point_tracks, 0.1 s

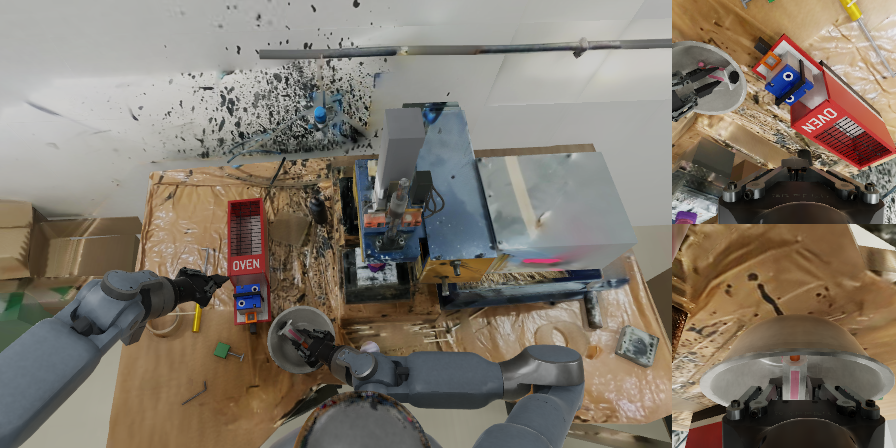R -104 286 1152, -64 -12 76, -59 71 -39, 26. L -241 121 991, 42 -5 90, -74 -60 31, 0. Camera 1187, 1 -47 -88
0: (324.1, 351.4, 1.061)
1: (300.8, 328.6, 1.161)
2: (289.6, 343.0, 1.144)
10: (187.3, 289.0, 0.883)
11: (223.7, 276.1, 0.994)
12: (229.7, 281.9, 0.988)

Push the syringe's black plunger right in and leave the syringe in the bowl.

0: (324.1, 351.4, 1.061)
1: (300.4, 329.2, 1.161)
2: (290.0, 342.5, 1.144)
10: (187.2, 288.9, 0.883)
11: (223.6, 276.0, 0.994)
12: (229.6, 281.8, 0.988)
